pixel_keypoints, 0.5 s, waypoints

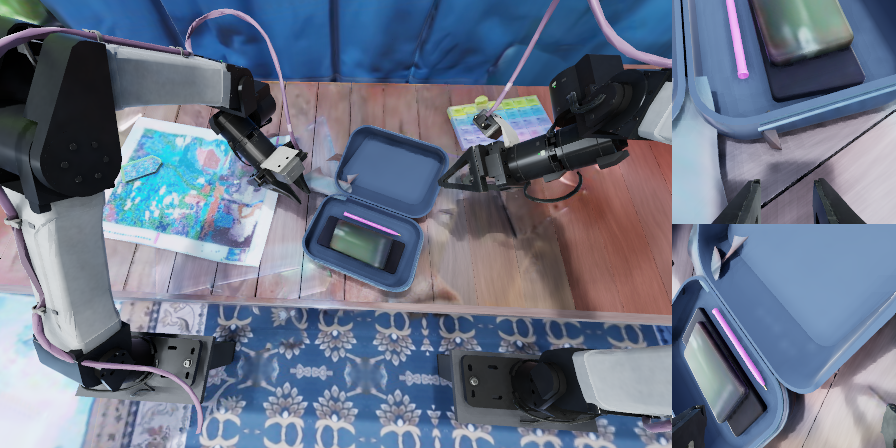R 212 -74 474, -61 16 77, 77 -8 63, 77. L -72 -60 549, 63 66 40, -60 75 -30, 23. Camera 529, -2 -37 -93

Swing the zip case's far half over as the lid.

R706419654622408583633431594 L420386500457469498472442502
